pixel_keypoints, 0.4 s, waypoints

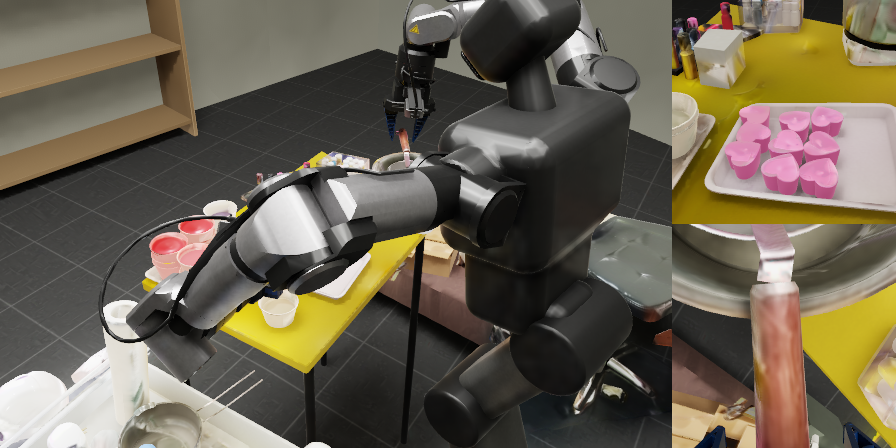R 167 -220 1546, -8 82 56, -100 -4 -7, 49. L -145 72 1105, 30 -32 90, 95 17 -25, 99. Camera 843, 0 -83 -56

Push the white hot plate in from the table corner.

R576286490591356492548352490 L389601500451570500387551501
